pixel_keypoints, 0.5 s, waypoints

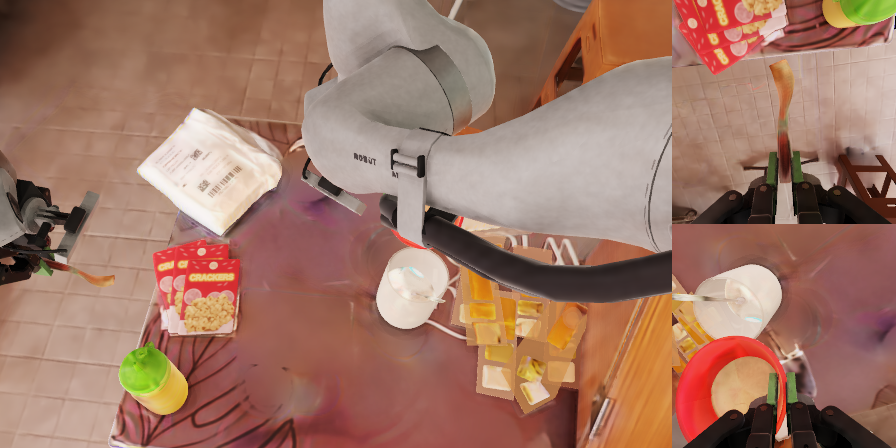R 81 -38 788, 17 54 83, -78 -44 44, 5. L -377 48 740, -1 50 87, -18 85 -49, 10. Camera 849, 0 -50 -87

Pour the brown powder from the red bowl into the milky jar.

R556401497577465510564458506 L163485500206566503212545497
